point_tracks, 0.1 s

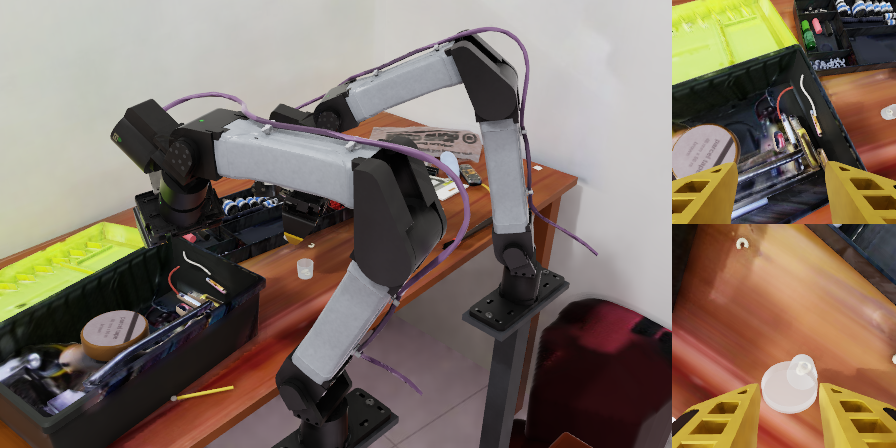R -70 16 1227, -30 85 44, 18 -40 90, 32. L -227 6 988, -27 35 90, 87 -31 38, 50. Camera 733, 0 -86 -51
0: (316.1, 173.7, 1.175)
1: (292.7, 239.5, 1.204)
2: (299.6, 227.2, 1.251)
10: (182.4, 195.5, 0.880)
11: (199.8, 220.7, 1.001)
12: (152.2, 235.9, 0.974)

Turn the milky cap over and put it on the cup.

0: (316.5, 184.6, 1.176)
1: (307.7, 251.0, 1.218)
2: (312.0, 236.4, 1.260)
10: (182.0, 201.5, 0.874)
11: (198.4, 238.2, 0.989)
12: (149.2, 248.0, 0.961)
